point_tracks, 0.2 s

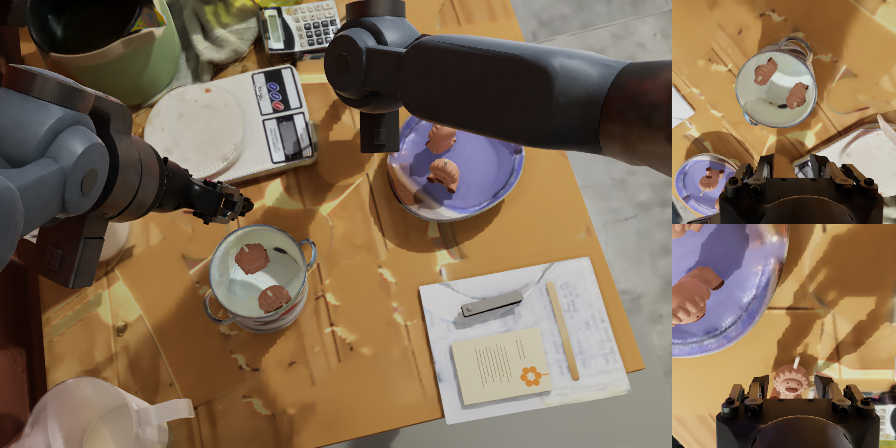R 64 -206 965, 8 -18 98, -100 2 9, 50. L -112 -26 758, 34 6 94, -88 -33 34, 40. Camera 855, -9 -34 -94
0: (380.7, 71.3, 0.847)
1: (408.0, 73.1, 0.962)
2: (357.1, 75.0, 0.968)
10: (169.6, 187.7, 0.646)
11: (209.8, 191.5, 0.768)
12: (255.6, 209.0, 0.748)

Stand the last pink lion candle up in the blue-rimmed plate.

0: (380.6, 70.6, 0.847)
1: (400.3, 72.8, 0.962)
2: (364.8, 74.1, 0.966)
10: (169.6, 187.8, 0.646)
11: (209.5, 191.4, 0.769)
12: (255.9, 209.2, 0.748)
